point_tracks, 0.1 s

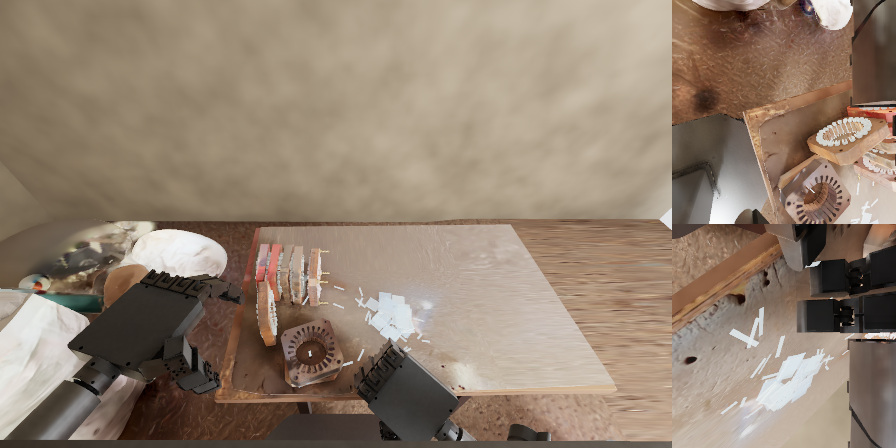R 101 368 678, 1 20 98, 12 97 -20, 10, tips -109 -59 135, -102 -70 131, -75 -82 131, -51 -80 42, -34 -101 43. L -233 227 525, 11 77 63, -41 -54 73, 131, tips -106 20 158, -179 163 137, -155 185 138, -47 84 40, -28 103 41. Base. Camera 757, 1 -72 -70
0: (387.9, 402.2, 0.561)
1: (378.3, 374.9, 0.681)
2: (380.2, 388.7, 0.675)
3: (-0.109, -0.059, 0.135)
4: (-0.102, -0.070, 0.131)
5: (-0.075, -0.082, 0.131)
6: (-0.051, -0.080, 0.042)
7: (-0.034, -0.101, 0.043)
10: (176.2, 311.4, 0.449)
11: (203.7, 317.2, 0.580)
12: (210.3, 390.4, 0.469)
13: (-0.106, 0.020, 0.158)
14: (-0.179, 0.163, 0.137)
15: (-0.155, 0.185, 0.138)
16: (-0.047, 0.084, 0.040)
17: (-0.028, 0.103, 0.041)
base: (0.000, 0.000, 0.000)

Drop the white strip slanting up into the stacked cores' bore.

0: (387.9, 401.8, 0.557)
1: (378.2, 374.7, 0.677)
2: (380.0, 388.1, 0.672)
3: (-0.110, -0.060, 0.134)
6: (-0.052, -0.080, 0.042)
10: (176.3, 311.3, 0.449)
11: (203.6, 317.4, 0.580)
12: (210.4, 389.8, 0.470)
15: (-0.155, 0.185, 0.137)
16: (-0.047, 0.084, 0.039)
17: (-0.029, 0.104, 0.040)
